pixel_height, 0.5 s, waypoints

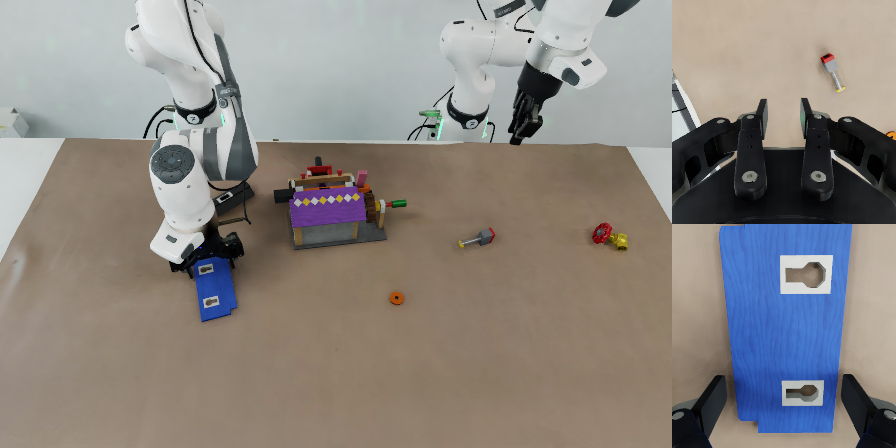R -250 846 502, 0 100 1, -96 0 -29, 88. L 391 600 694, 0 100 0, -16 0 -99, 33. Camera 853, 2 80 60, 100 -3 0

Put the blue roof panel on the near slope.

R212272005500500500499 L515134253
